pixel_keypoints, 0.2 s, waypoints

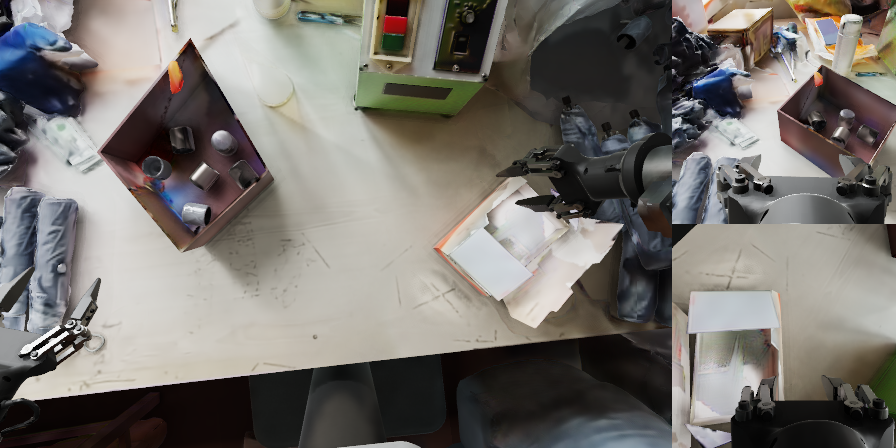R 253 -51 594, -38 0 93, -63 -73 -25, 53. L -344 67 524, 16 -76 62, 99 15 -6, 89. Camera 699, -1 -3 -100

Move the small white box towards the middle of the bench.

R733447568674484553651433558
